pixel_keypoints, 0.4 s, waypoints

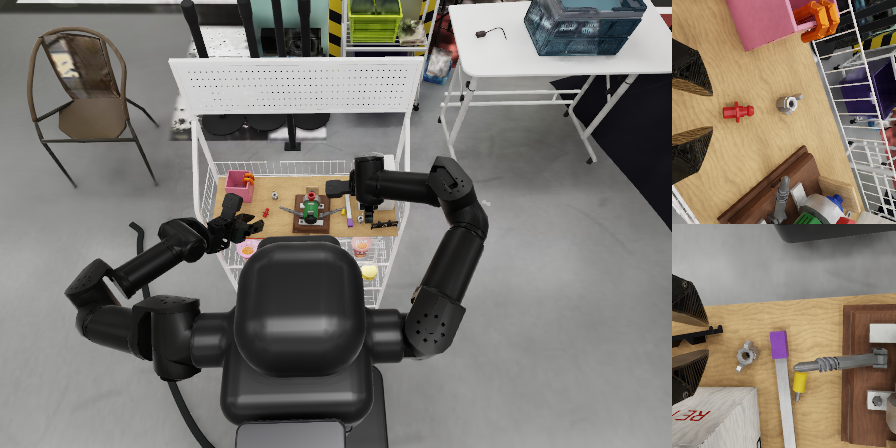R 108 -29 1366, 7 42 91, 0 -91 42, 21. L -275 -14 1396, 32 -22 92, 89 41 -21, 27. Camera 1268, 2 -50 -87

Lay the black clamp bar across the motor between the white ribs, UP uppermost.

R535462508538495505536483504 L402506500428499499414489501
